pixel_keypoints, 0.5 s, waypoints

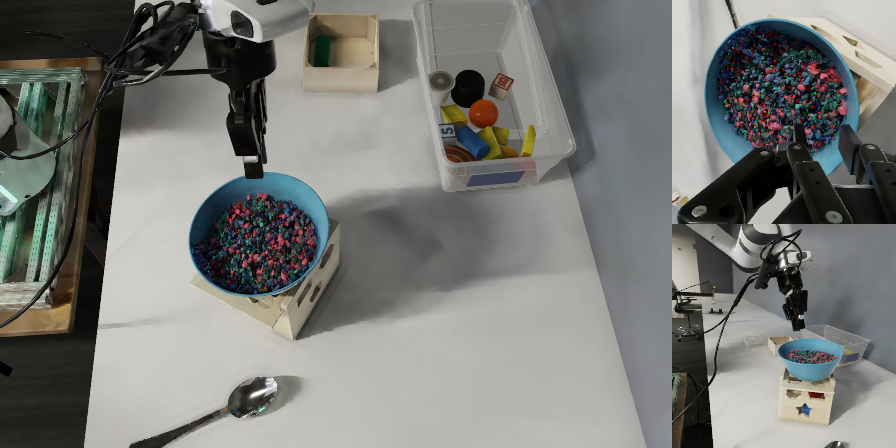R -97 -76 754, 5 82 58, 1 -58 82, 30. Camera 884, 0 -46 -89

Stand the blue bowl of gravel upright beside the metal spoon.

R449248531439398536451372528
